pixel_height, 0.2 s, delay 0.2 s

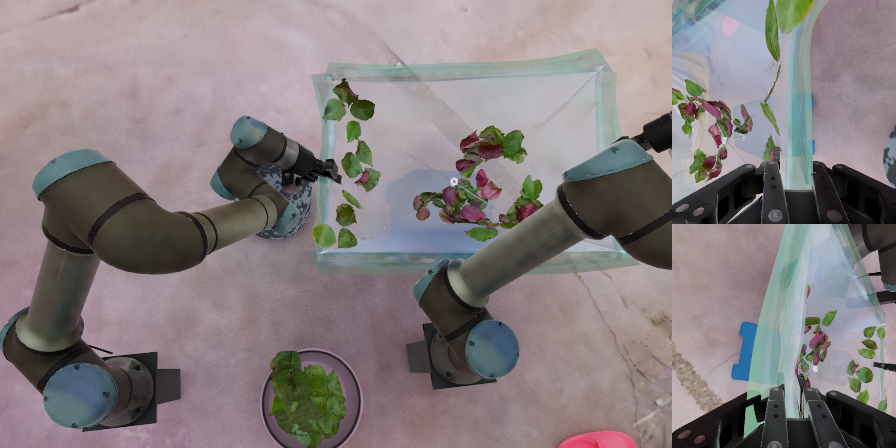R 747 1015 502, -57 81 -15, -80 -59 -12, 16. L 79 1155 492, 69 73 -4, -72 69 7, 26. Camera 1581, 7 95 30, 100 -8 0

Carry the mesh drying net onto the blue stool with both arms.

R602163559500500500484 L337181420500500500474
